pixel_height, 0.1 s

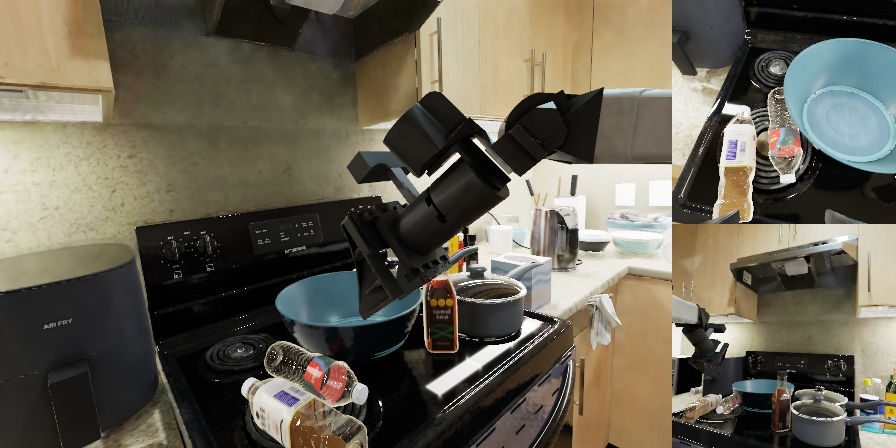R 52 163 394, -57 62 55, 70 0 72, 73. Camera 368, -1 15 99, 100 7 0

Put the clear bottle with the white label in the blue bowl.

R361333170500501498500
